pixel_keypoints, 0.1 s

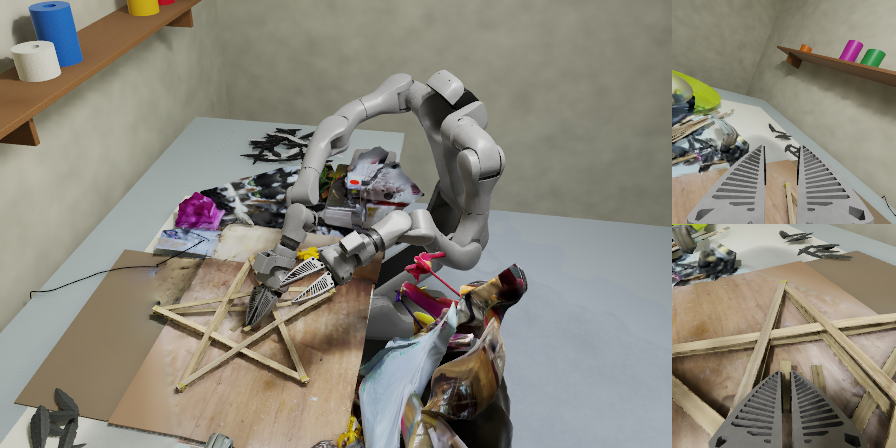R -242 284 1726, -42 91 -3, -79 -35 51, 10. L -109 165 1452, -80 46 -37, -58 -74 34, 43. Camera 1247, 0 -83 -56

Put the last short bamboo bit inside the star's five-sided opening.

R434593500423653497411644502 L495565500447584501464618499
